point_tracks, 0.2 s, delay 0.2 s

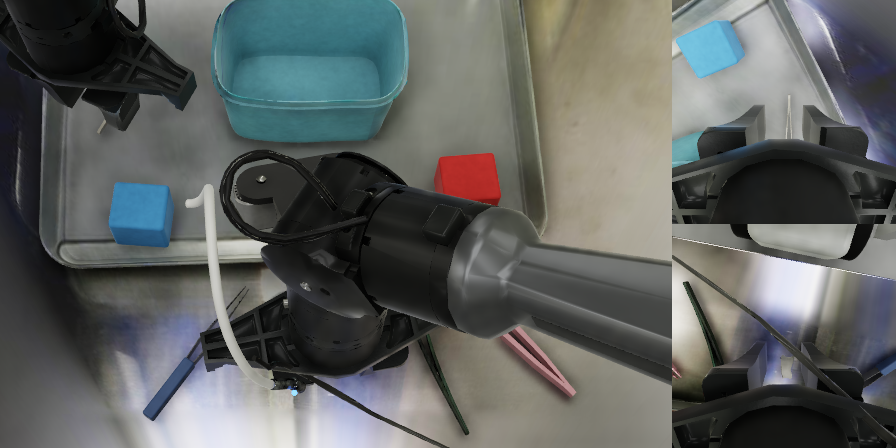R -2 91 720, -2 40 92, -98 17 -10, 32. L -167 -89 748, -1 38 93, -90 -40 15, 32. Camera 713, 3 -39 -92
0: (337.6, 300.7, 0.610)
1: (371.3, 352.4, 0.722)
2: (295.1, 366.9, 0.717)
10: (57.0, -1.0, 0.637)
11: (64.3, 82.6, 0.752)
12: (129.4, 111.2, 0.744)

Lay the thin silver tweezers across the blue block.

0: (334.3, 304.9, 0.609)
1: (368.6, 355.8, 0.721)
2: (292.1, 370.3, 0.716)
10: (56.8, -0.9, 0.637)
11: (64.2, 82.8, 0.752)
12: (129.0, 111.3, 0.744)
